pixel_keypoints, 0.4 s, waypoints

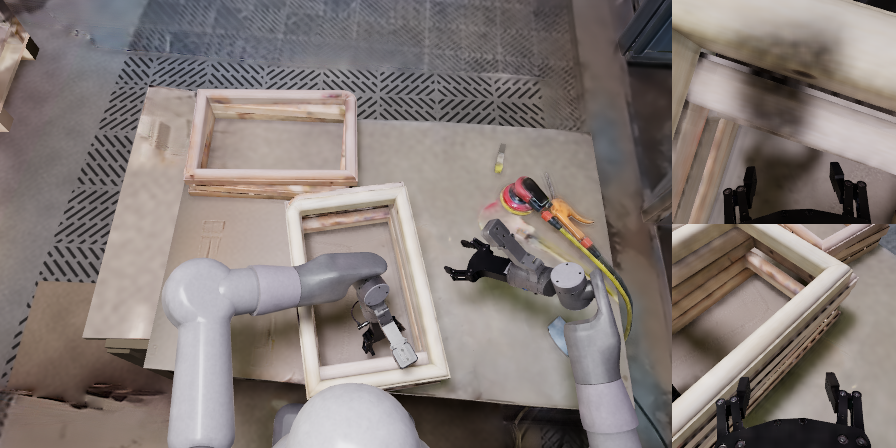R 280 76 1132, -66 -18 73, 58 -74 34, 71. L 118 284 1202, 22 65 72, -86 48 -17, 69. Camera 1314, 0 -41 -91

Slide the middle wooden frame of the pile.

R670569500611575499633525501 L543648493533701493567671494
